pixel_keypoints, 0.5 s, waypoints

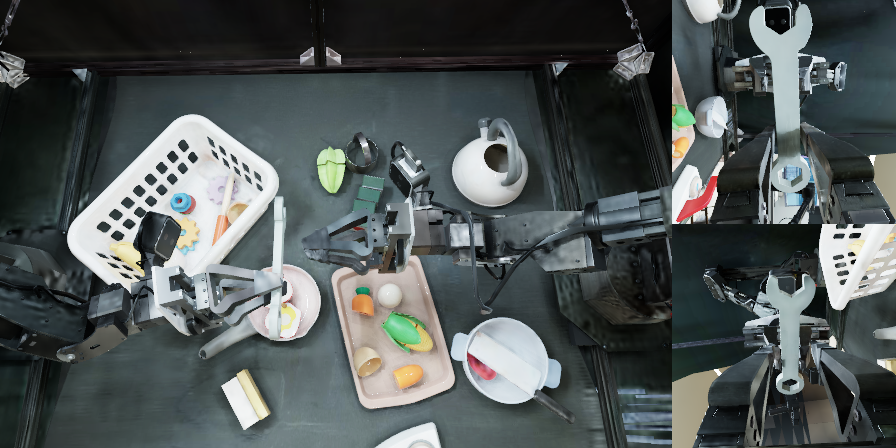R -26 26 496, -100 1 2, 2 38 93, 31. L -67 68 480, 96 -26 9, -2 -39 -92, 20. Camera 701, 0 -31 -95

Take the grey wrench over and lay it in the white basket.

R626531500523520496522543504 L263567509374545556376552517
